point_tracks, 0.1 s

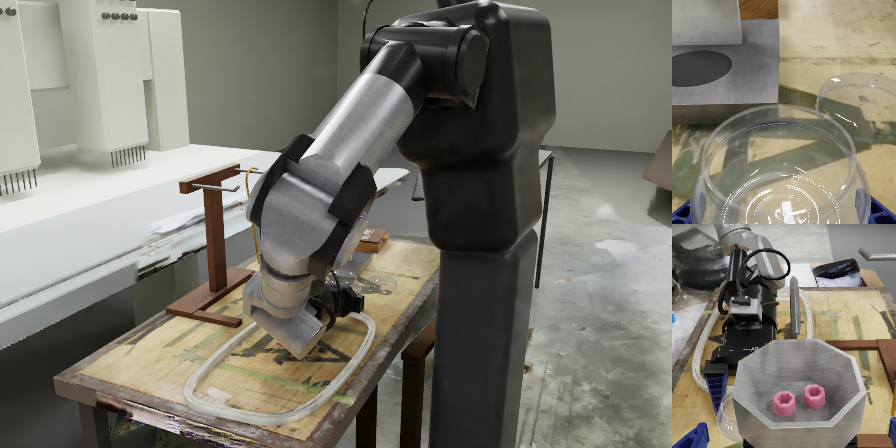R 18 -143 1308, -34 47 -81, -94 -11 33, 83. L 9 135 1170, 33 -7 94, 94 10 -33, 72. Camera 497, 0 -95 -30
0: (360.6, 139.7, 1.405)
1: (366.3, 160.8, 1.291)
2: (322.3, 157.5, 1.325)
10: (318.4, 304.6, 1.057)
11: (362.5, 295.7, 1.155)
12: (318.8, 289.2, 1.185)

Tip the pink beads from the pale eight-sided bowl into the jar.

0: (359.1, 139.7, 1.397)
1: (365.0, 160.8, 1.282)
2: (320.3, 157.4, 1.316)
10: (318.5, 304.6, 1.057)
11: (352.7, 294.2, 1.162)
12: (328.1, 290.6, 1.179)
